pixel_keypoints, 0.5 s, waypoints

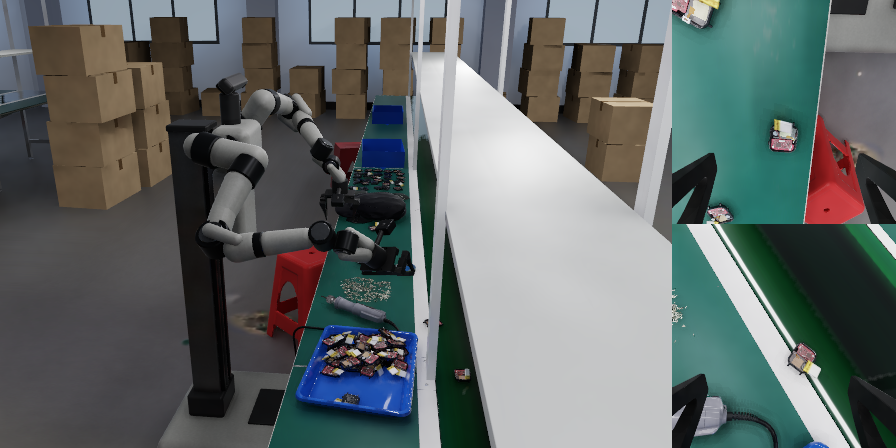R 163 126 1567, 62 42 66, 74 -4 -67, 89. L 14 -25 2066, 0 93 36, -100 -3 8, 89. Camera 819, 0 -94 -34

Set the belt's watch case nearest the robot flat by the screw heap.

R539552506550576505582583502 L505440500
